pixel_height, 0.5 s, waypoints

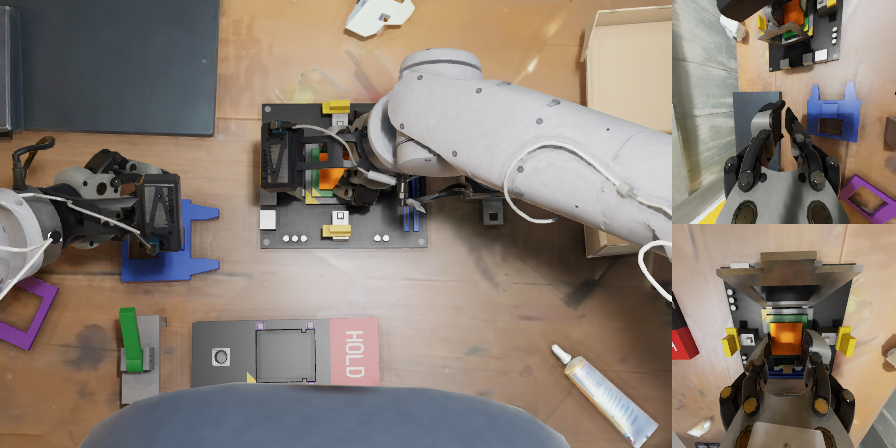R 7 998 224, -35 94 0, 0 0 100, 42. L -185 914 192, 57 71 42, 1 51 -86, 0. Camera 1036, 0 99 16, 100 0 0

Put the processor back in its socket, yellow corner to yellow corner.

R342170034500500500513 L157182121500500500500
